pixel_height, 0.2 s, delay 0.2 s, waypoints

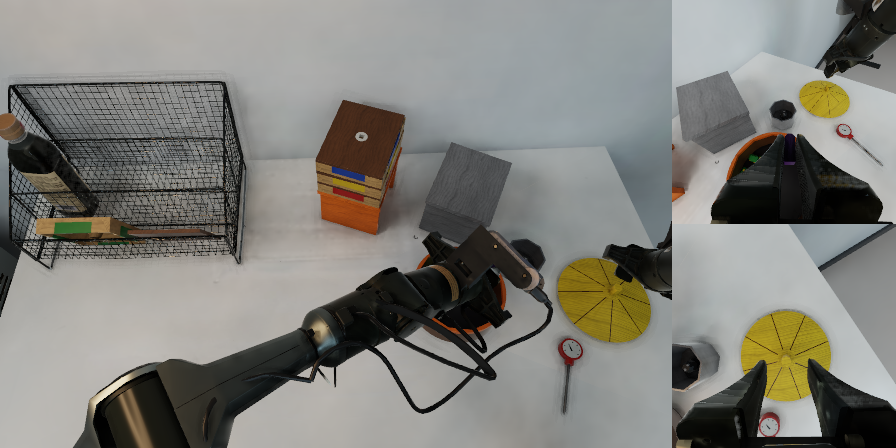R 476 680 301, 17 93 32, 89 0 -46, 40. L 216 596 275, 69 57 45, 55 0 -84, 10. Camera 792, 0 87 50, 100 0 0

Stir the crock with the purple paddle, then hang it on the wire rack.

R636275112499501500501 L472249195501499500490
